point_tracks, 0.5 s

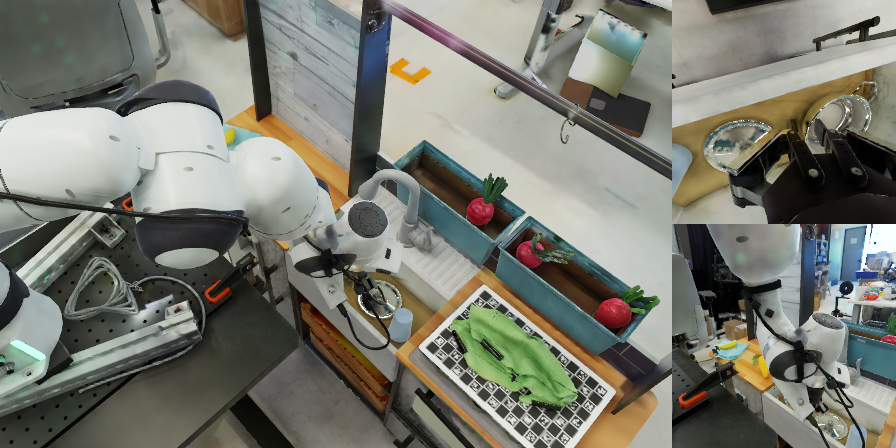R 29 113 1262, -7 35 93, -50 -82 27, 26. Camera 1044, -1 -56 -83
0: (354.4, 258.2, 1.150)
1: (354.2, 282.8, 1.256)
2: (343.7, 265.4, 1.268)

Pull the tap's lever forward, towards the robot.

0: (353.9, 257.9, 1.147)
1: (353.5, 282.5, 1.253)
2: (343.2, 265.3, 1.265)
